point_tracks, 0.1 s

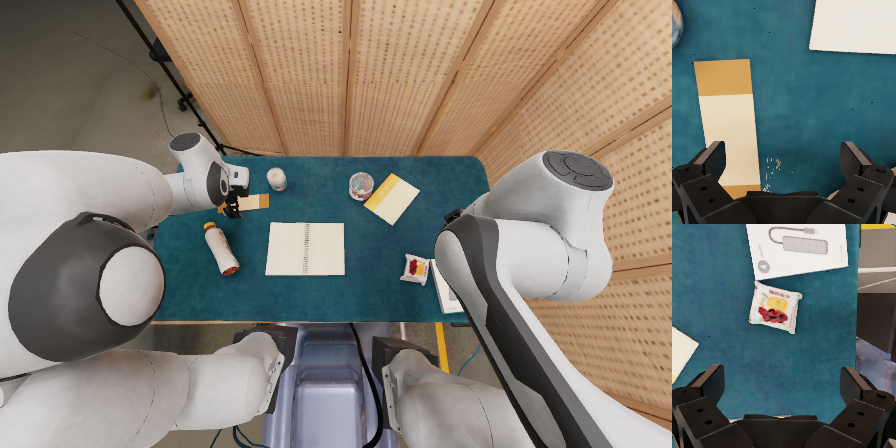R 272 67 549, 0 40 92, -8 92 -40, 85. L -349 -71 811, -1 37 93, 7 93 -37, 85. Camera 846, 0 -37 -93
0: (472.7, 233.6, 0.439)
1: (443.0, 231.2, 0.570)
2: (448.0, 272.0, 0.529)
10: (226.0, 187.8, 0.699)
11: (239.5, 217.9, 0.792)
12: (242.0, 192.3, 0.830)

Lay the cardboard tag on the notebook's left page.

10: (227.4, 186.2, 0.743)
11: (240.5, 215.1, 0.835)
12: (242.5, 191.0, 0.874)
